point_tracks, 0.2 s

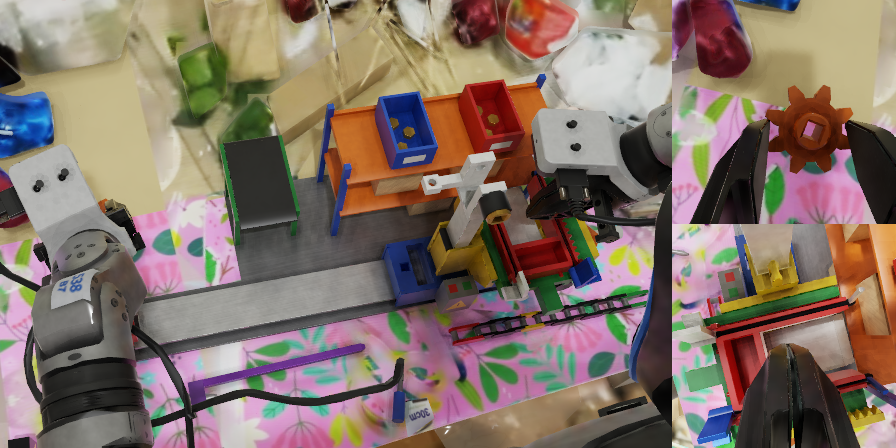R 179 -12 689, -59 37 72, -2 -90 44, 0. L -225 -2 702, -33 -28 90, 88 -44 19, 43. Camera 715, 10 -45 -89
0: (657.7, 150.8, 0.602)
1: (539.6, 220.4, 0.684)
2: (536.5, 200.4, 0.693)
10: (93.5, 265.9, 0.594)
11: (119.2, 207.3, 0.708)
12: (54.3, 237.5, 0.697)

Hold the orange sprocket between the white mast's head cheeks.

0: (657.6, 150.8, 0.602)
1: (539.6, 220.4, 0.684)
2: (536.5, 200.4, 0.693)
10: (105.8, 268.3, 0.594)
11: (124.7, 202.5, 0.702)
12: (79.0, 221.0, 0.697)
